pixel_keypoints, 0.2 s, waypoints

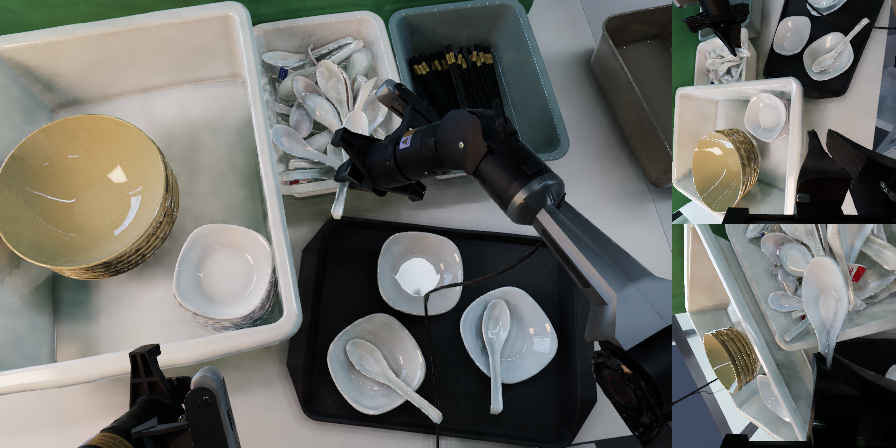R 16 -66 713, -57 10 82, 75 46 47, 12. L -133 171 542, 30 -14 94, 21 97 8, 15. Camera 793, 0 -34 -94

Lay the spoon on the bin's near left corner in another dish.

R612468458538490467550500458 L293842500375773501367720500
